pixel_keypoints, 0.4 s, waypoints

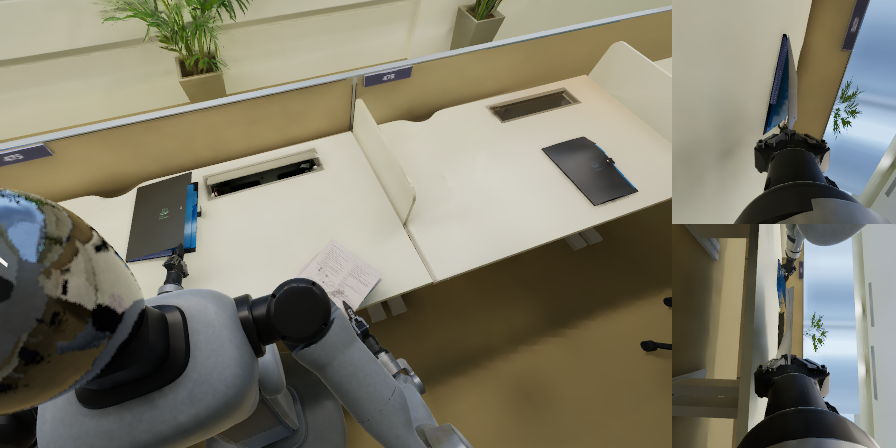R 25 248 1002, -52 -71 47, -2 -54 -84, 6. L -541 76 1125, -17 -72 67, -24 -63 -74, 3. Camera 1066, 1 -53 -85

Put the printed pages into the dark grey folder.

R498603505473563499472560507 L332575481334527470337528464
